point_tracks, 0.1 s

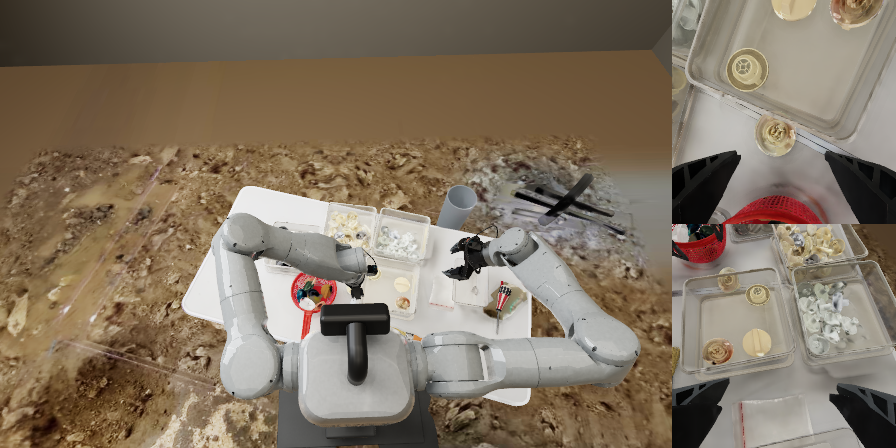R 371 124 1176, -51 22 84, 42 -79 45, 78. L 68 201 1245, 15 36 92, 17 91 -38, 64. Camera 1302, -2 -50 -86
0: (481.4, 256.9, 1.075)
1: (446.1, 275.0, 1.153)
2: (454.3, 249.7, 1.198)
10: (352.3, 274.2, 1.135)
11: (358.3, 294.4, 1.229)
12: (353.5, 270.7, 1.261)

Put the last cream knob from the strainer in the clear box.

0: (481.4, 256.9, 1.075)
1: (446.0, 275.0, 1.153)
2: (454.3, 249.6, 1.198)
10: (349.9, 274.6, 1.143)
11: (354.1, 295.0, 1.239)
12: (353.3, 269.7, 1.270)
